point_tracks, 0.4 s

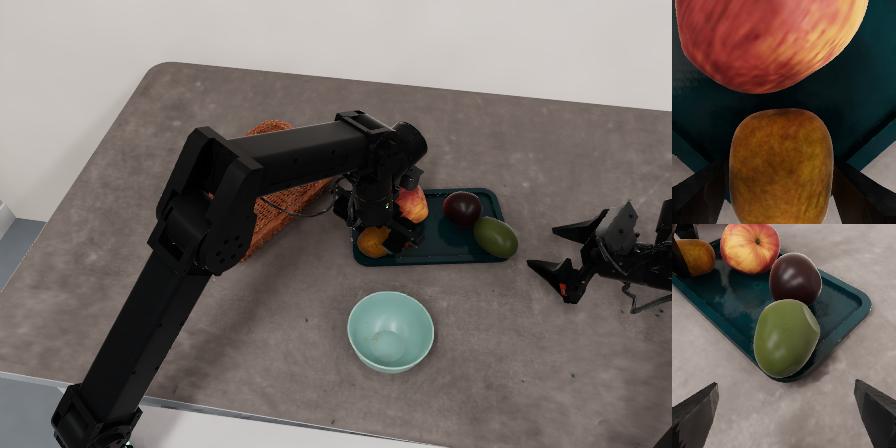R 328 38 808, -65 -13 75, 67 -57 48, 81. L 69 27 878, 12 53 84, 74 51 -43, 56. Camera 722, 0 -63 -78
0: (630.9, 263.0, 0.718)
1: (531.9, 268.6, 0.784)
2: (563.0, 229.8, 0.832)
10: (372.6, 199.2, 0.778)
11: (395.3, 252.1, 0.862)
12: (359.9, 228.5, 0.895)

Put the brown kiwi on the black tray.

0: (630.9, 263.0, 0.718)
1: (531.8, 268.7, 0.784)
2: (563.0, 229.8, 0.832)
10: (372.1, 197.5, 0.775)
11: (393.4, 250.4, 0.861)
12: (358.6, 226.6, 0.892)
